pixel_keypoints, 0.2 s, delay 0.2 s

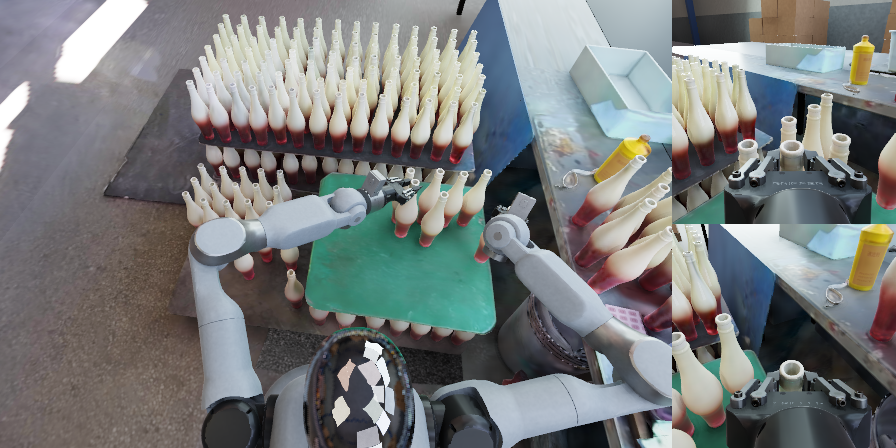R 516 -34 1113, 43 -20 88, 84 46 -30, 28. L 250 -122 1163, 75 -26 61, 60 67 -45, 27. Camera 1473, 2 -56 -83

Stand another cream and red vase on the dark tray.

R667495498665481494672486502 L550453497577444503573438493
